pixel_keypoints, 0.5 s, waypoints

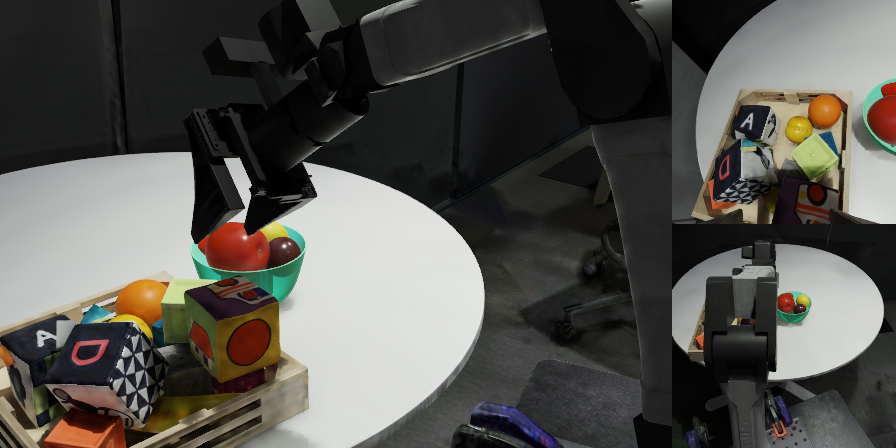R -107 5 854, -70 45 55, 58 -9 81, 74. Camera 577, 0 -91 -42

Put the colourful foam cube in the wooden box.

R489392471369488470433475474
